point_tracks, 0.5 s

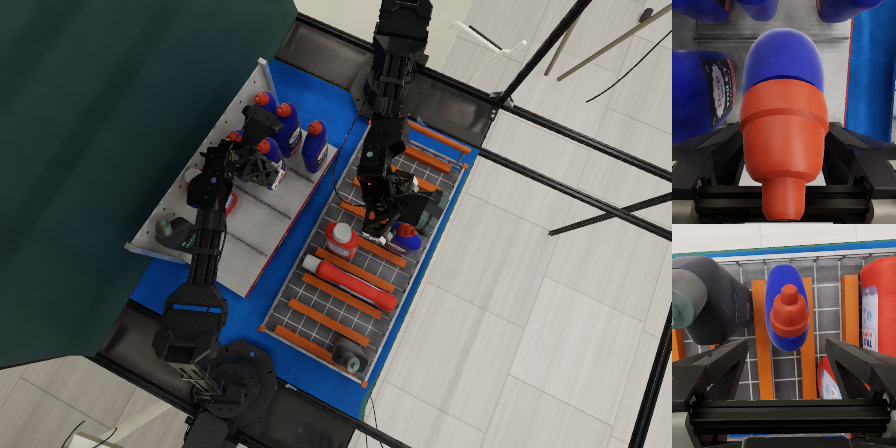R 135 -4 795, 34 41 85, -50 84 -21, 62. L -181 -136 879, 16 -4 99, 86 50 -12, 43. Camera 1029, 0 -21 -98
0: (384.8, 196.0, 0.694)
1: (405.7, 206.5, 0.803)
2: (388.4, 237.8, 0.786)
10: (241.1, 161.9, 0.761)
11: (272.5, 174.4, 0.876)
12: (251.0, 162.0, 0.883)

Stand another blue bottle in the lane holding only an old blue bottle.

0: (384.7, 198.7, 0.699)
1: (405.5, 207.5, 0.809)
2: (388.7, 239.3, 0.793)
10: (239.2, 162.2, 0.766)
11: (262.7, 170.2, 0.884)
12: (255.8, 166.3, 0.886)
